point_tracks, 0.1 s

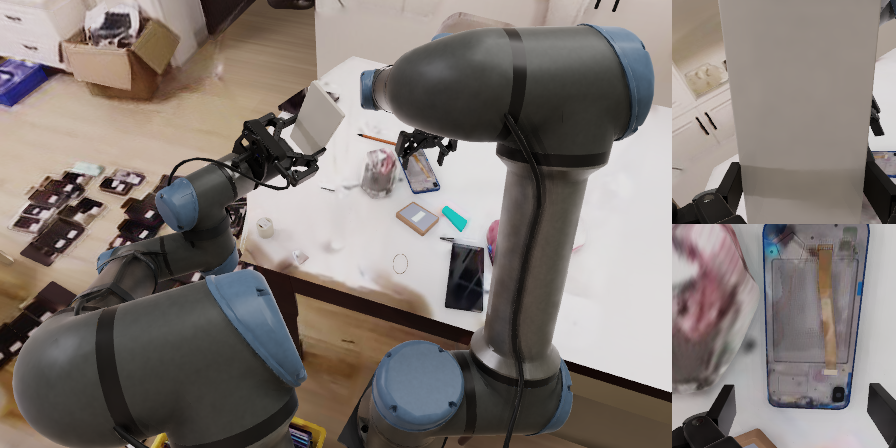R 218 -146 1091, -3 70 71, 98 -12 17, 88. L -52 -176 851, 66 -50 56, 64 76 -7, 80. Camera 818, -1 -62 -78
0: (431.0, 125.6, 1.005)
1: (401.7, 168.6, 1.082)
2: (441.8, 164.4, 1.100)
10: (264.1, 160.0, 0.783)
11: (325.9, 153.8, 0.847)
12: (293.6, 116.0, 0.855)

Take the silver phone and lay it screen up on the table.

0: (435.2, 122.6, 1.000)
1: (406.4, 163.9, 1.086)
2: (447.1, 158.8, 1.098)
10: (264.0, 160.0, 0.783)
11: (319.4, 146.2, 0.848)
12: (300.0, 123.4, 0.853)
